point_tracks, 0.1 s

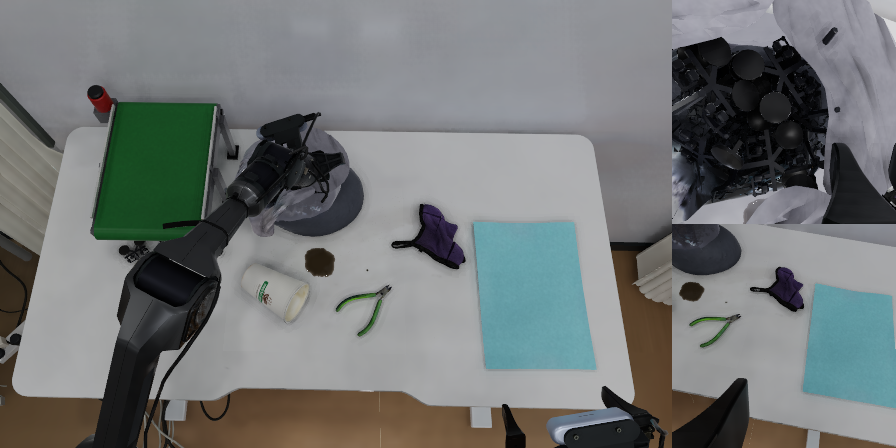R 286 235 723, -9 -45 89, 98 -18 1, 125. L -40 -97 1044, 23 -4 97, 94 -27 -23, 27. Camera 1116, -1 -37 -93
0: (606.2, 487.2, 0.616)
1: (502.9, 416.6, 0.722)
2: (613.2, 396.5, 0.724)
10: (295.4, 167.8, 0.927)
11: (326.3, 168.1, 1.038)
12: (302.8, 175.4, 1.049)

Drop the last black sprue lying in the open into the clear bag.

0: (606.2, 487.1, 0.616)
1: (503.0, 416.5, 0.722)
2: (613.2, 396.4, 0.724)
10: (296.6, 165.9, 0.924)
11: (328.2, 165.2, 1.035)
12: (304.2, 172.4, 1.046)
